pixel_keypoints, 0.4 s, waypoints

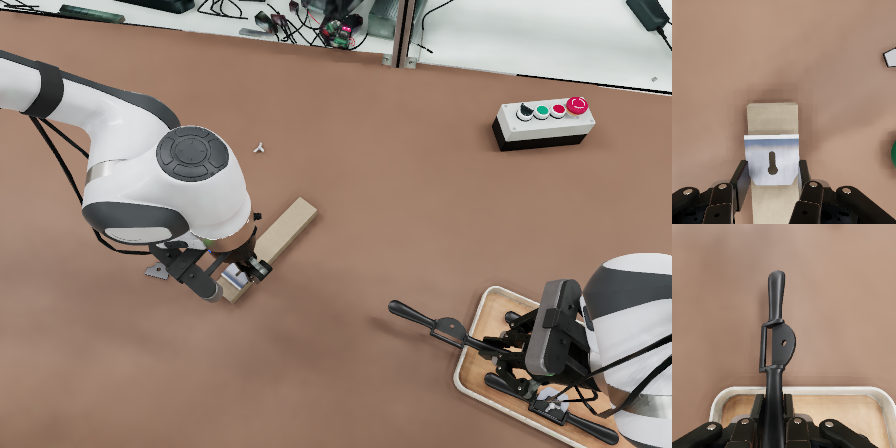R 238 191 696, -51 16 85, 44 -80 41, 20. L -161 74 789, -3 42 90, -77 -59 25, 44. Camera 771, 0 -46 -89

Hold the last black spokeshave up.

R655661527592664529597647517 L427547443436565452447577465
